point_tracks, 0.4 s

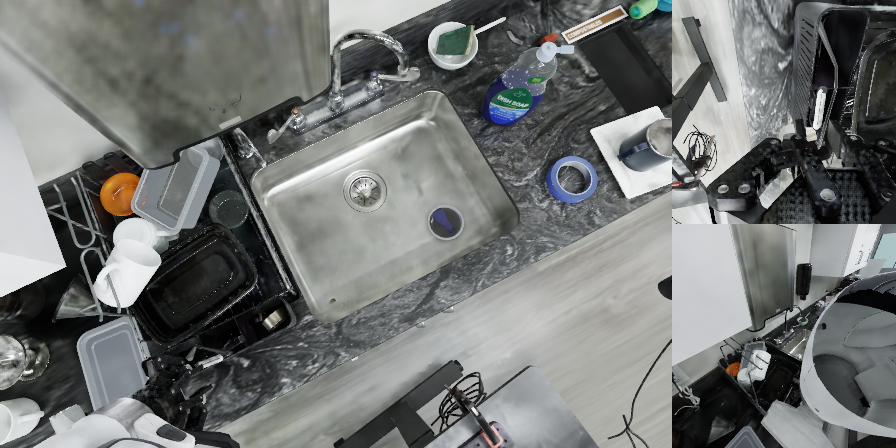R -216 246 689, 19 -2 98, -44 -89 7, 29. Camera 975, 0 -23 -97
0: (153.4, 414.3, 0.571)
1: (205.6, 394.9, 0.687)
2: (192.4, 366.2, 0.691)

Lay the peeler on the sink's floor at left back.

0: (134.5, 409.5, 0.574)
1: (188.8, 391.7, 0.690)
2: (176.1, 362.3, 0.694)
